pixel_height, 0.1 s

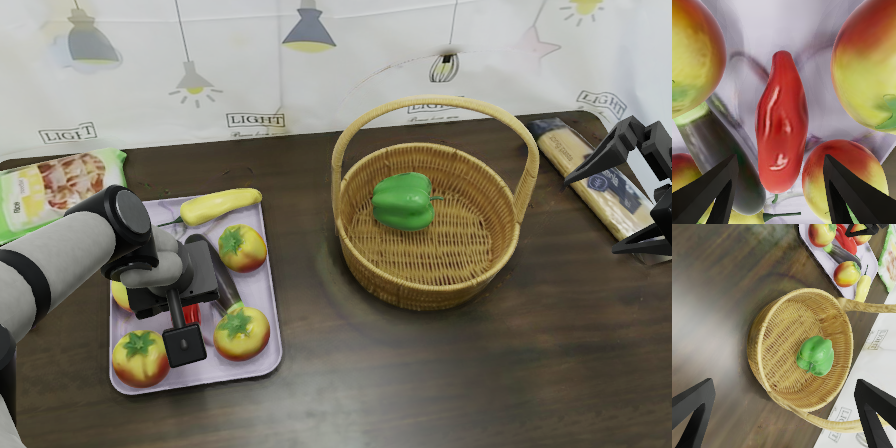R 275 581 417, -68 73 2, -60 -58 55, 89. L -201 782 423, -7 98 17, -95 -1 -30, 53. Camera 842, 0 82 57, 100 0 0

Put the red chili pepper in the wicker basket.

R600212261500500500500 L185306035500500500499
